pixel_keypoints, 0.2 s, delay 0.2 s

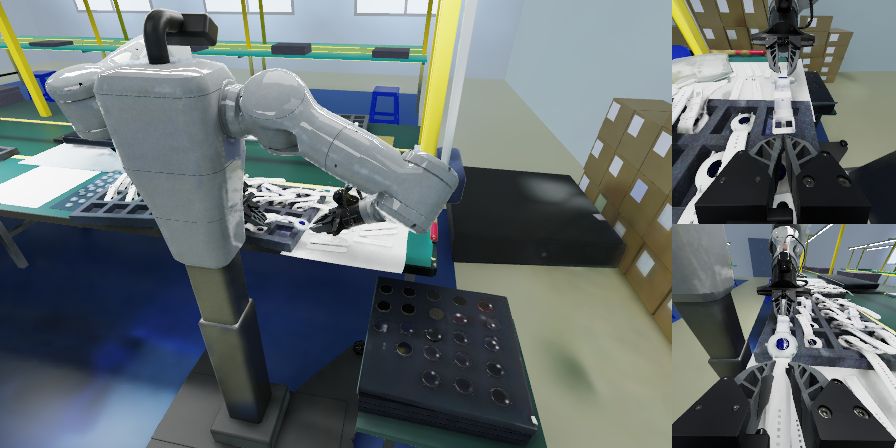R -58 9 981, -87 24 44, 26 -54 80, 19. L -208 3 1024, 79 59 14, -26 54 -80, 0. Camera 612, 0 -83 -56

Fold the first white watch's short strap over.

R514485497477507509479501493 L394458492426497493429492493
